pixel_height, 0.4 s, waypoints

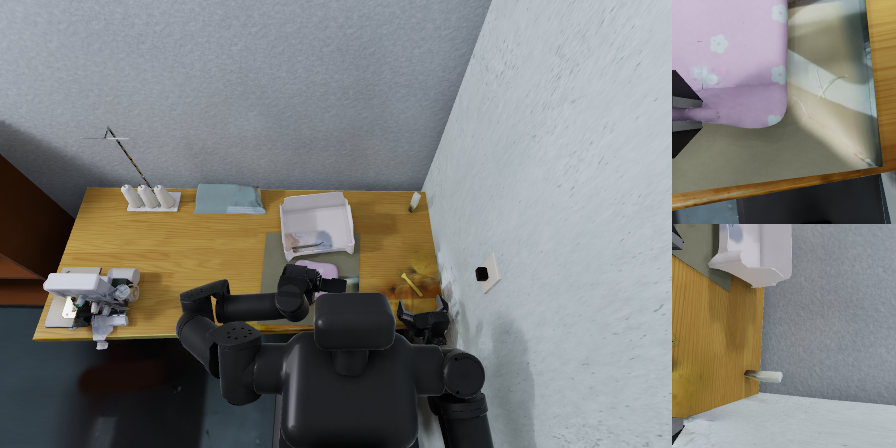R 259 1162 385, -14 24 96, 99 1 14, 107. L -72 1285 412, 6 100 -1, -14 0 -99, 9. Camera 1338, 1 88 48, 100 -1 0

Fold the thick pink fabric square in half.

L311294036501500500491
